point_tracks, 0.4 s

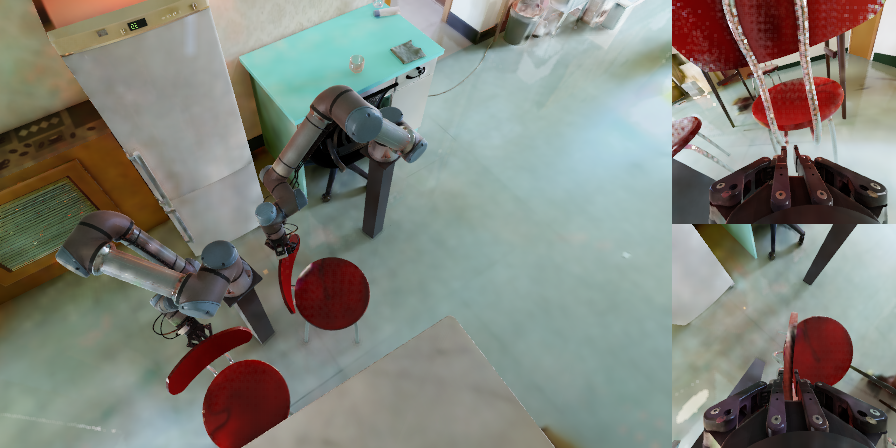R -213 122 1684, 12 54 83, 96 14 -23, 18. L -535 527 1732, 64 73 25, -74 67 -9, 13. Camera 1455, 0 -51 -86
0: (278.1, 238.5, 1.584)
1: (280.8, 252.5, 1.688)
2: (289.2, 253.9, 1.679)
10: (191.4, 327.9, 1.703)
11: (208.7, 349.2, 1.731)
12: (214.6, 343.9, 1.734)

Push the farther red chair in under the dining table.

0: (279.3, 233.4, 1.597)
1: (284.1, 247.8, 1.699)
2: (288.4, 248.8, 1.694)
10: (191.4, 327.9, 1.703)
11: (208.7, 349.2, 1.731)
12: (214.5, 343.9, 1.734)
